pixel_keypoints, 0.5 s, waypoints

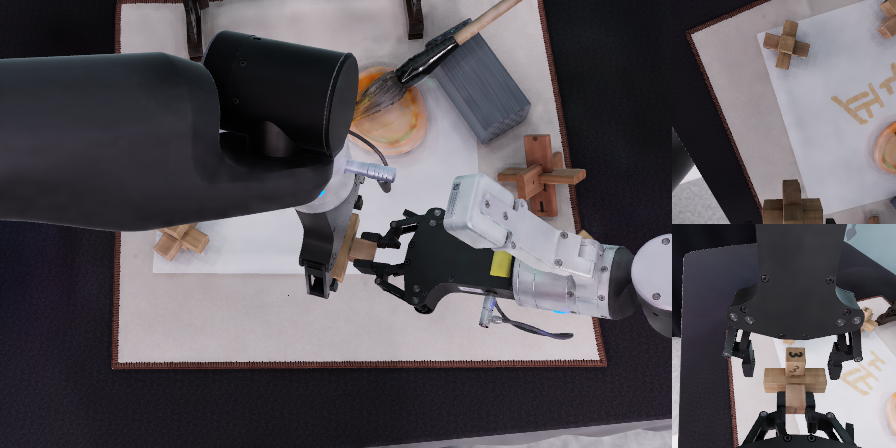R 35 27 742, -87 -9 49, 26 -92 30, 18. L 2 13 718, 12 35 93, 29 -91 30, 70. Camera 860, -2 -31 -95

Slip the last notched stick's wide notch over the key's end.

R667568500536560504542529496 L382370540485457480468533483
